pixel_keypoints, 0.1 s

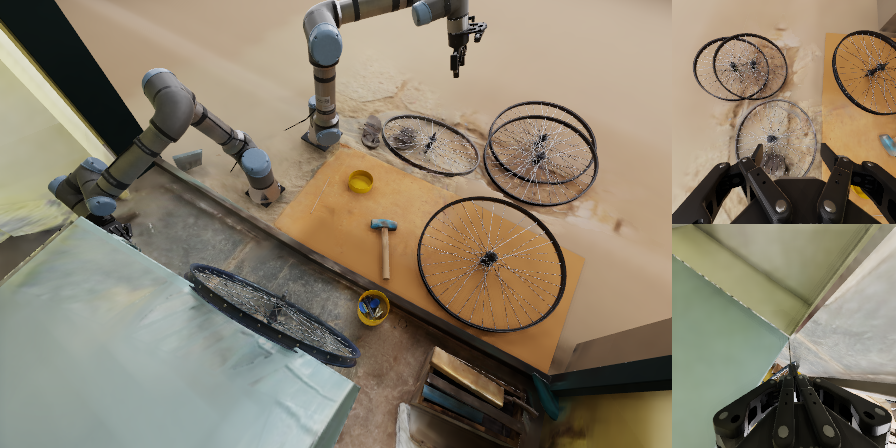R -748 85 1165, 67 71 20, 18 -43 89, 2. L 511 -631 1316, 31 60 73, -44 77 -45, 87. Camera 1251, 0 -51 -86

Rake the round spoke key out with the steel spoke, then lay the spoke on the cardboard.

R284481523309517527311514519 L622229500
